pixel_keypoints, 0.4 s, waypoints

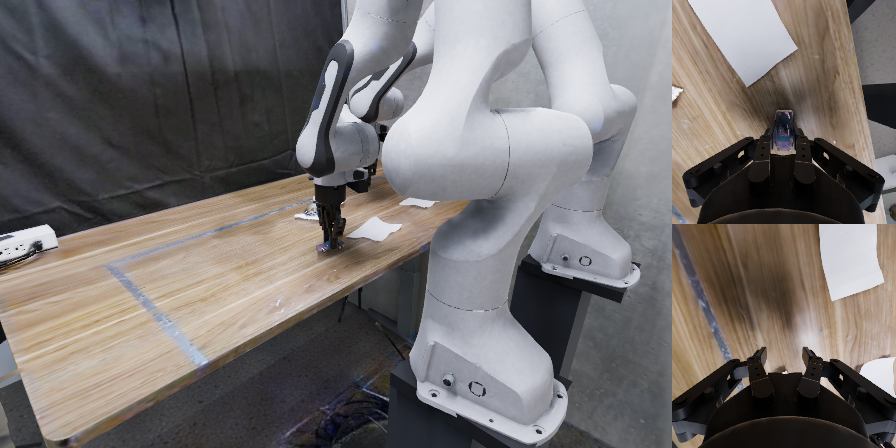R 85 -144 1356, 0 93 37, 54 31 -78, 56. L -14 41 1019, 0 92 39, 41 36 -84, 26. Camera 466, 0 -92 -39

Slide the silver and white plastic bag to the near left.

R508387508497436503518442514 L494413470496487481493483460
